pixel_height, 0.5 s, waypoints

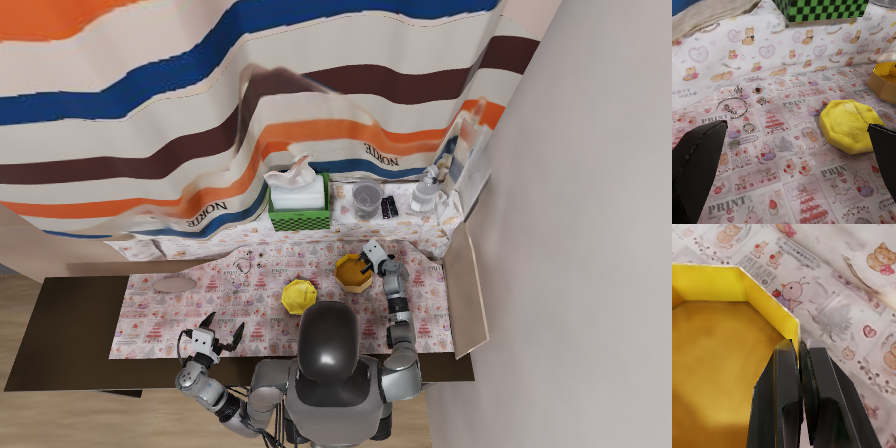R 91 1141 490, -47 68 56, 76 0 65, 2. L -294 1006 254, 34 24 91, 94 -5 -34, 82. Camera 1186, 0 88 48, 100 1 0

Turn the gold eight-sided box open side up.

R365259040501499501498 L228321180
